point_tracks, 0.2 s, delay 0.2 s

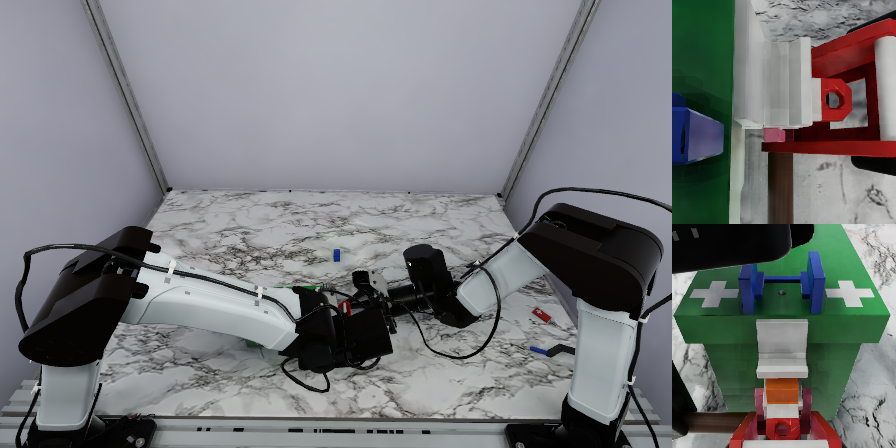R 25 185 679, -95 27 18, -4 -64 77, 37. L -8 239 642, 7 31 95, 100 -8 -4, 9. Camera 643, 1 -76 -65
0: (404.7, 299.9, 0.658)
1: (348.8, 325.1, 0.657)
2: (347.0, 301.8, 0.701)
10: (325.9, 348.8, 0.528)
11: (339.2, 345.1, 0.642)
12: (324.3, 346.1, 0.643)

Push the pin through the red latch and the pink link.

0: (404.6, 299.5, 0.658)
1: (348.0, 316.2, 0.673)
2: (347.5, 308.0, 0.689)
10: (326.7, 349.4, 0.531)
11: (337.0, 344.2, 0.645)
12: (326.9, 344.9, 0.646)
